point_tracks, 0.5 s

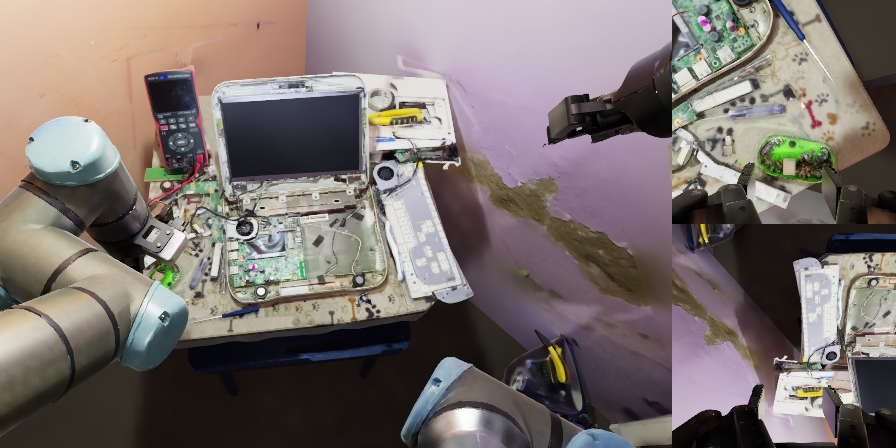R 271 -104 532, -13 8 99, -99 9 -13, 50. L -288 66 744, -7 45 89, -41 80 -44, 56. Camera 767, 8 -45 -89
0: (663.2, 94.6, 0.414)
1: (605.1, 129.8, 0.537)
2: (547.7, 133.7, 0.528)
10: (129.0, 232.5, 0.637)
11: (138.9, 286.3, 0.727)
12: (166.8, 246.0, 0.761)

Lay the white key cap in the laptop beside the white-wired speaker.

0: (663.4, 94.5, 0.414)
1: (605.1, 129.7, 0.537)
2: (548.1, 133.5, 0.528)
10: (134.3, 241.7, 0.659)
11: (149.4, 283.0, 0.757)
12: (164.5, 262.4, 0.775)
